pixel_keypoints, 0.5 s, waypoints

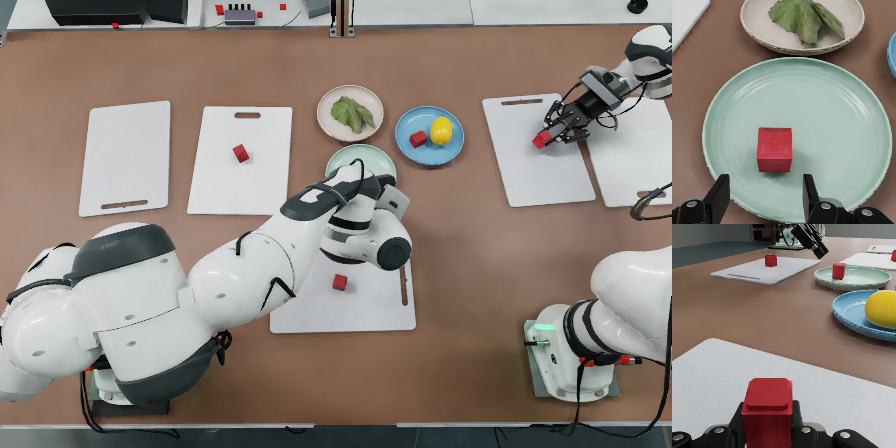R 595 -245 1142, -78 59 21, -52 -80 30, 32. L 62 -71 1059, -13 -35 93, 98 -18 7, 55. Camera 1038, -1 -36 -93

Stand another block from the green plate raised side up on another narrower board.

R745331498710376502705369494 L532482500538455500507464500
